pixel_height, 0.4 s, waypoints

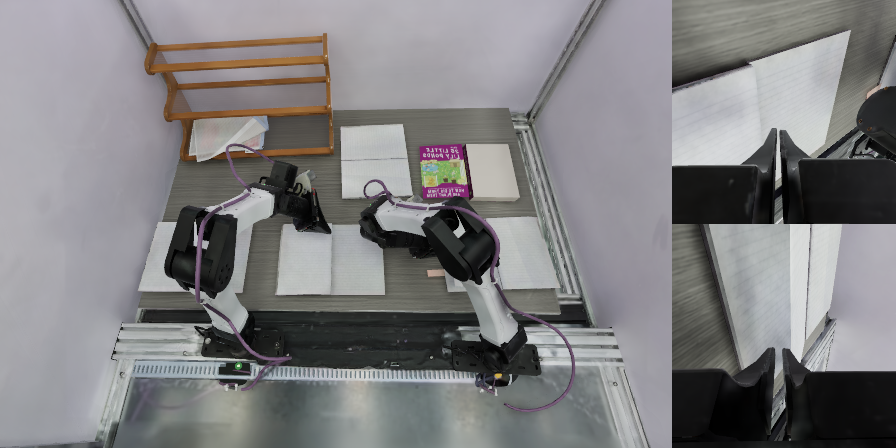R 245 899 401, 83 50 23, 52 -85 -1, 6. L -65 888 465, 64 75 17, 76 -65 0, 0. Camera 949, -4 88 47, 100 5 0

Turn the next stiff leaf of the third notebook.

R444247054500498496501 L327228062500499500500
